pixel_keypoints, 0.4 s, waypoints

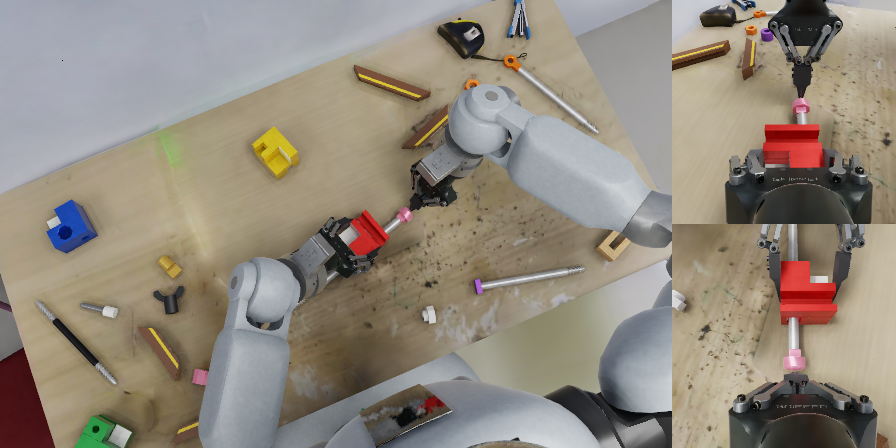R 141 -28 1247, -26 41 87, -64 -75 17, 0. L 54 19 1227, 54 -29 79, 64 75 -17, 66. Camera 1239, 0 -22 -98

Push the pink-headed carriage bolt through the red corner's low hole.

R587448496566499496559487496 L493548500538529503521502497
